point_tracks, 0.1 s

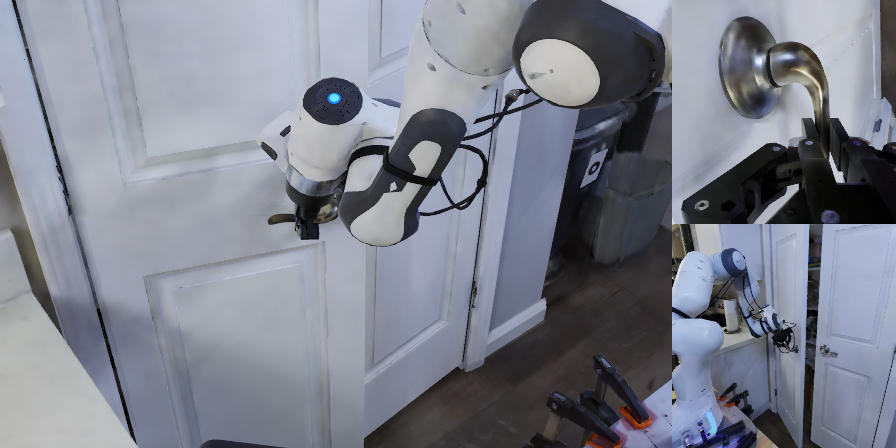R -53 -5 1304, -15 41 90, 7 91 -41, 14. Camera 851, 0 -77 -63
0: (311.2, 185.4, 1.196)
1: (301.3, 210.6, 1.311)
2: (302.5, 230.5, 1.297)

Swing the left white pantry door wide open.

0: (315.1, 211.2, 1.153)
1: (306.0, 239.5, 1.265)
2: (305.1, 251.6, 1.256)
